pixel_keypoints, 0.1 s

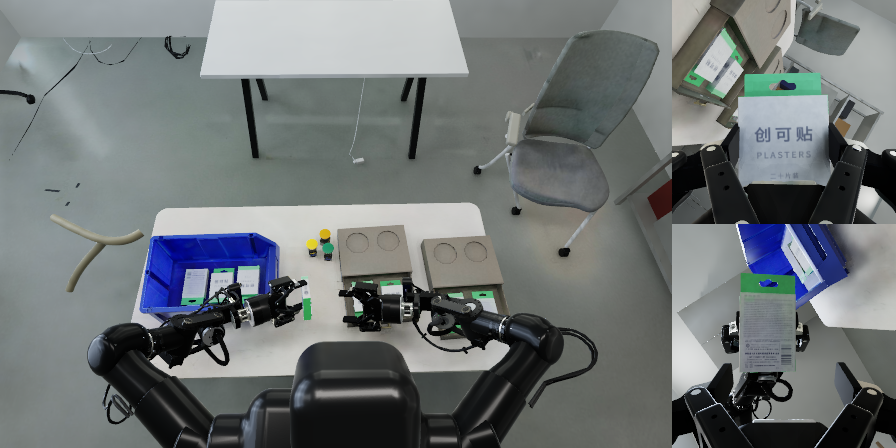R 13 221 1052, -97 1 25, 13 88 46, 87. L -85 193 1085, 86 -23 45, 1 -88 -47, 72. Camera 1275, 1 -49 -87

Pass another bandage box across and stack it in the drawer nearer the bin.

R545627497498596493502647496 L433628500472588500474624496
